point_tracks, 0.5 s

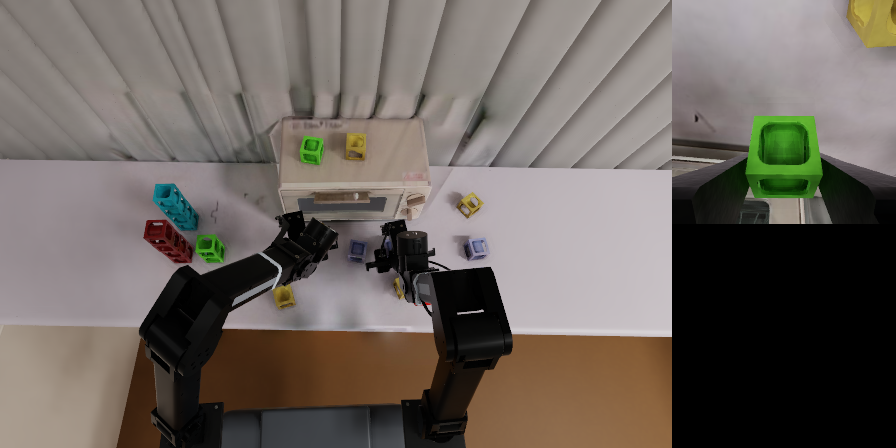R 148 71 989, -12 -22 97, -98 18 -8, 45. L -88 62 944, -12 -9 99, -97 20 -10, 44. Camera 960, 0 -41 -91
0: (406.2, 265.8, 0.873)
1: (404.5, 248.7, 0.991)
2: (380.6, 253.3, 0.986)
10: (302.2, 257.3, 0.826)
11: (288.1, 251.6, 0.941)
12: (313.4, 246.3, 0.947)

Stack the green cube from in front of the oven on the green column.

0: (406.1, 266.9, 0.875)
1: (400.0, 250.3, 0.993)
2: (383.7, 253.5, 0.989)
10: (302.2, 257.2, 0.826)
11: (292.1, 250.7, 0.942)
12: (309.5, 247.0, 0.946)
